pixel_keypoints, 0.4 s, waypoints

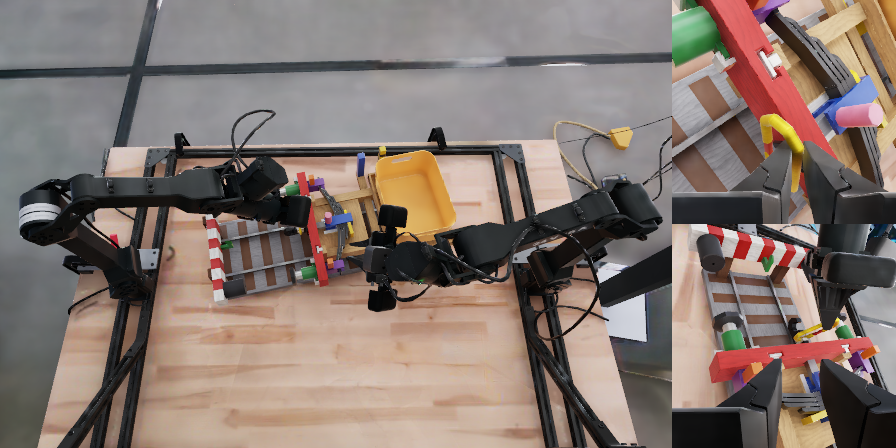R 35 52 843, -76 -11 64, 12 -99 -3, 19. L -88 -20 980, 58 13 81, 80 11 -59, 6. Camera 1017, -1 -43 -90

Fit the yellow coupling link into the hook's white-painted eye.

R574557500517559500520524500 L424499485464493495457489489
